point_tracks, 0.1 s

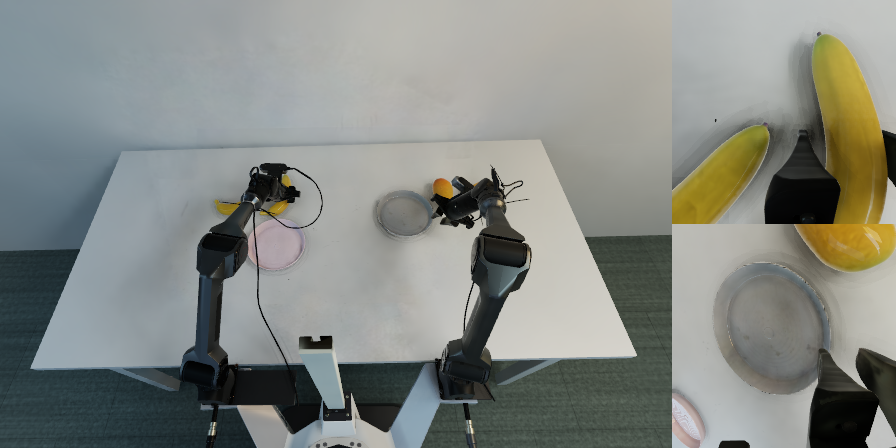R 318 -18 1110, -29 26 92, 80 59 9, 26. L -179 -96 1230, 10 5 99, 99 7 -10, 55. Camera 995, -3 -54 -84
0: (463.5, 206.1, 0.999)
1: (433.6, 213.5, 1.108)
2: (445.2, 222.5, 1.112)
10: (273.8, 190.6, 1.110)
11: (294.1, 196.4, 1.226)
12: (272.7, 195.1, 1.233)

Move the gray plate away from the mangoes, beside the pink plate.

0: (462.9, 206.4, 1.001)
1: (433.2, 214.0, 1.109)
2: (444.5, 222.8, 1.113)
10: (273.8, 190.1, 1.107)
11: (294.2, 195.8, 1.222)
12: (272.6, 194.4, 1.230)
